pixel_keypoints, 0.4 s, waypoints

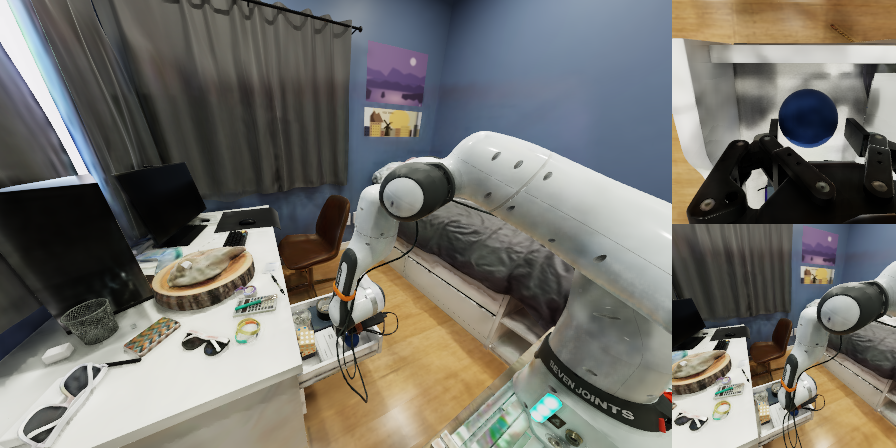R 60 460 787, 2 92 39, -92 16 -34, 71. Camera 523, -1 -92 -39

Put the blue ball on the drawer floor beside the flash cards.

R515616465523645465506655469
